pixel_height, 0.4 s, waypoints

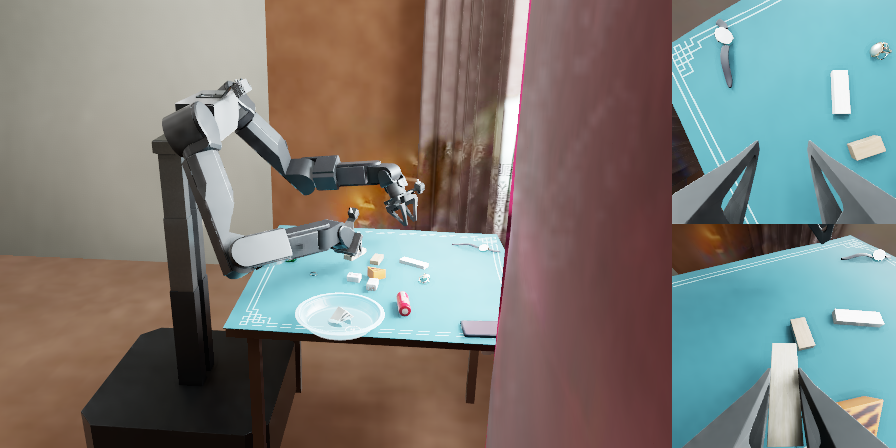R 61 757 1833, 42 64 64, 85 -2 -53, 29. L 245 716 2000, 40 87 -30, -61 0 -79, 55. Camera 816, 0 34 94, 100 0 0

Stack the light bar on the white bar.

R402247063503522500490 L409220100500500500501
